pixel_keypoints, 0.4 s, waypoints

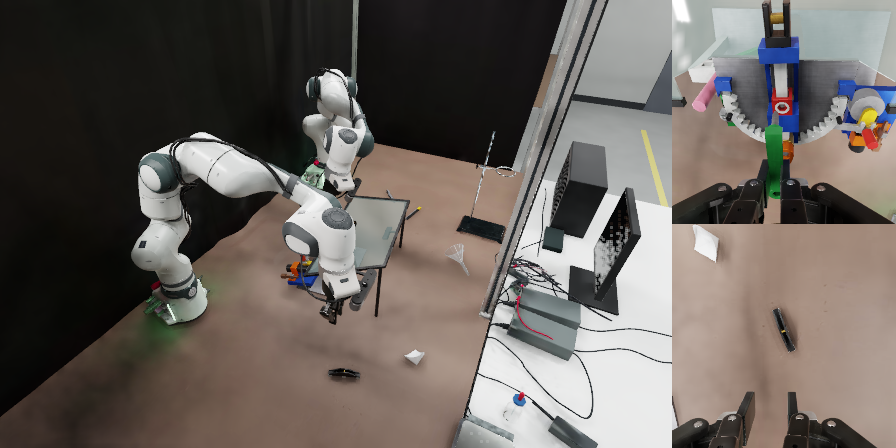R -1 256 1069, -2 77 64, -46 56 -69, 30. L -42 -46 1500, -25 72 65, -31 58 -75, 11. Camera 1122, 0 -80 -60

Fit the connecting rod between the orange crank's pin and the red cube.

R500593500503627498496644503 L498449502488487504490482498
